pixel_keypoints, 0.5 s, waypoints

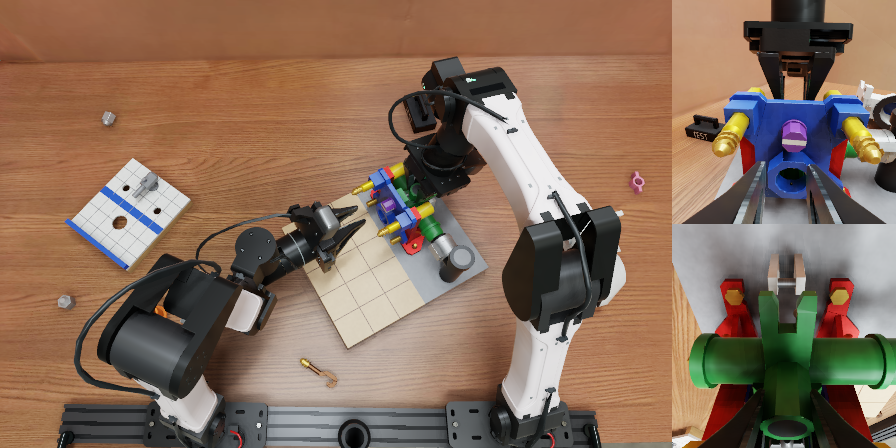R 139 -56 827, -24 46 85, 48 82 -31, 26. L 31 -10 794, 86 -47 21, 51 80 -31, 25. Camera 888, 0 -36 -93

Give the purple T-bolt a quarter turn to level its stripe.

R610389500578444495585458505 L449550500520515503508486501
